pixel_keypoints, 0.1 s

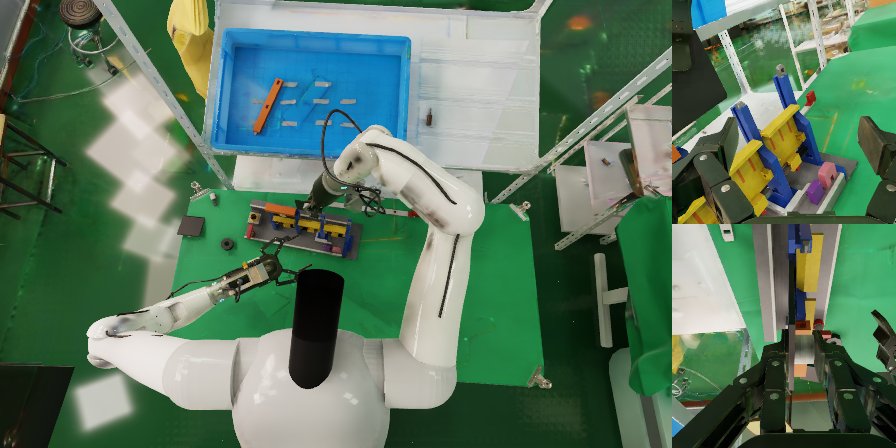R -80 -51 1149, -34 22 91, -19 94 -29, 18. L -91 77 1180, 89 -42 19, 43 90 0, 88. Camera 1347, 1 -30 -95

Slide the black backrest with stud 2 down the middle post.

R485457503474470500472480505 L432564500478564500461511500
